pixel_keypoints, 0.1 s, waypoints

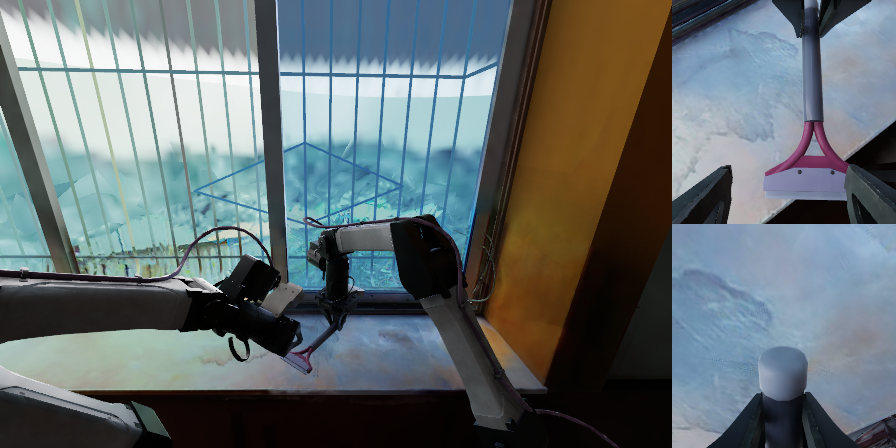R 1 268 722, -1 95 30, 81 18 -55, 17. L -107 241 593, 38 50 78, 83 19 -53, 58. Camera 552, 2 -95 -31

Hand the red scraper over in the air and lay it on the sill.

R492583483489641478494646490 L419650503465676508441656500
